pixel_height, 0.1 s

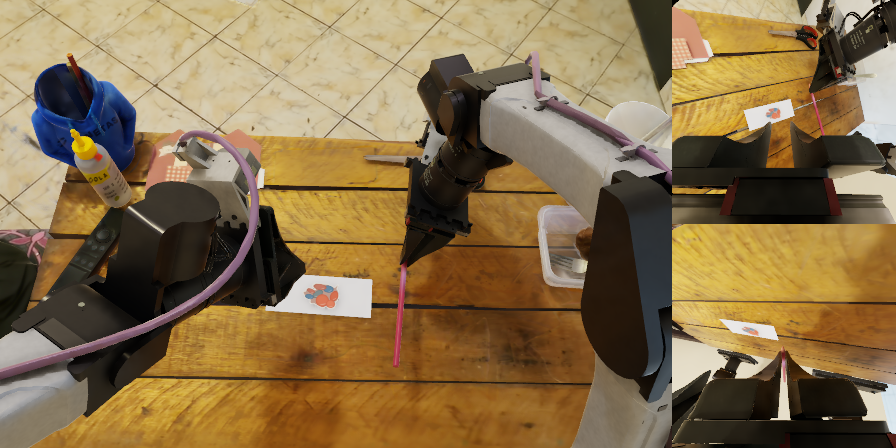R 100 633 295, -29 95 -11, 95 27 -18, 6. L -50 567 250, 52 56 64, 84 -44 -31, 30. Camera 698, 1 88 47, 100 -1 0

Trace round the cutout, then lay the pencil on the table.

R377241088501515516494 L282262129501487491499
